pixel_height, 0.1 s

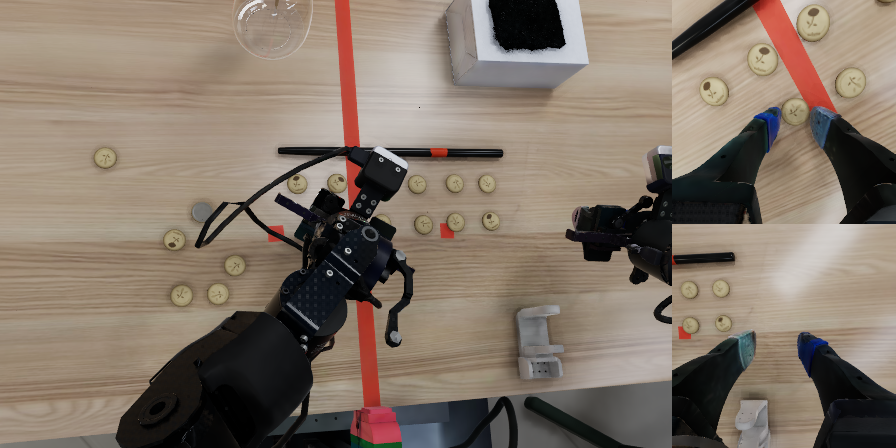R 452 608 166, 0 87 50, 100 0 0, 33. L 169 689 161, 18 91 36, 89 0 -45, 26. Camera 701, 22 95 22, 97 -23 0

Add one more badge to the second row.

R594216093500500500500 L344222015500500500513
